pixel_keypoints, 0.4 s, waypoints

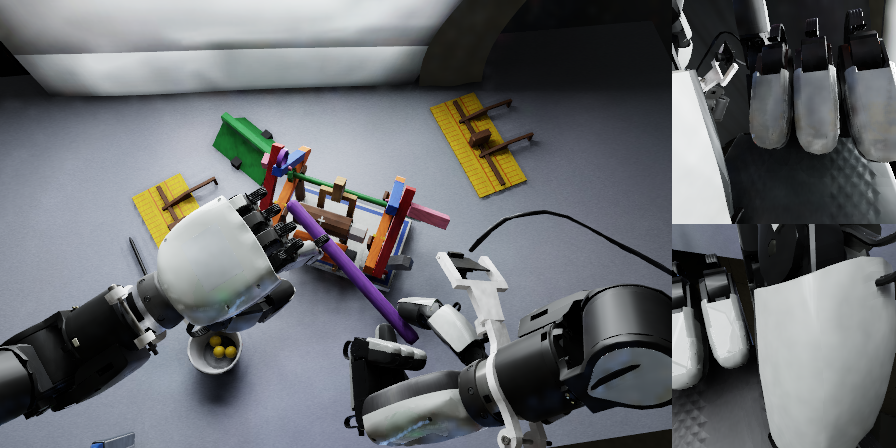R 61 97 560, -11 -32 94, 69 -71 -16, 12, tips 23 92 79, 27 57 84, 23 74 8, 40 72 -2, 58 70 -13. L -38 49 570, 77 32 55, 57 -74 -36, 33, tips 34 -101 70, 36 -46 78, 15 -76 6, 30 -74 -6, 46 -72 -18. Camera 744, 0 -40 -92

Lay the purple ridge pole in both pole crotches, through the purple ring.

R575770499540670498553650501t500500500i500500500 L356517500476546502450597499t500499500i500501500m500500500
